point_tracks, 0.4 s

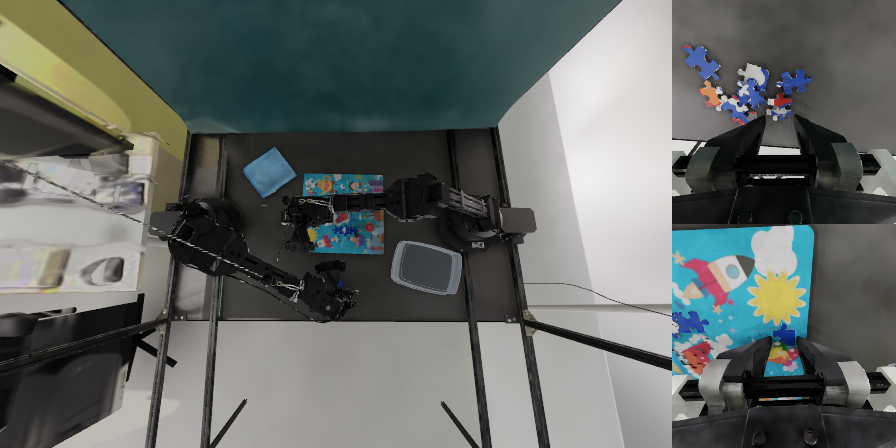R -99 -7 809, 3 20 98, -100 -3 3, 27. L -3 248 747, 1 20 98, 99 -11 1, 34. Camera 807, -2 -20 -98
0: (302.9, 214.0, 0.691)
1: (315.0, 222.2, 0.808)
2: (302.0, 221.8, 0.810)
10: (334.4, 303.7, 0.629)
11: (343.1, 297.2, 0.747)
12: (327.1, 299.1, 0.746)

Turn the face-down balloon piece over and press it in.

0: (301.8, 213.5, 0.684)
1: (316.4, 221.9, 0.800)
2: (299.5, 221.5, 0.802)
10: (334.5, 303.6, 0.629)
11: (343.1, 297.2, 0.747)
12: (327.3, 299.0, 0.746)
